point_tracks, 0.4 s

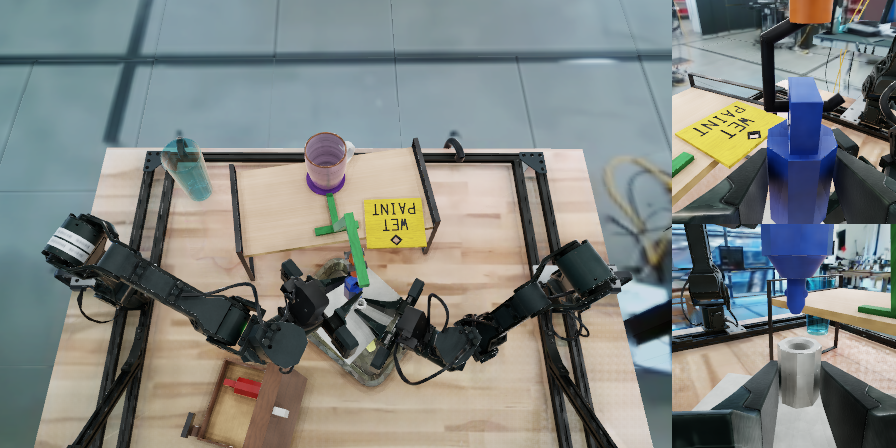R 52 159 941, -87 -44 22, 50 -79 37, 21. L 25 112 857, 77 -47 43, 62 70 -35, 32. Camera 1072, -1 -43 -91
0: (420.6, 339.0, 0.915)
1: (358.1, 316.9, 0.934)
2: (368.4, 298.7, 0.949)
10: (294.0, 327.1, 0.806)
11: (359.8, 299.9, 0.848)
12: (341.0, 277.4, 0.866)

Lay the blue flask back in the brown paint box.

0: (417.9, 337.2, 0.916)
1: (357.1, 312.7, 0.937)
2: (364.1, 300.0, 0.947)
10: (293.9, 326.9, 0.806)
11: (357.5, 297.2, 0.850)
12: (343.0, 279.9, 0.864)
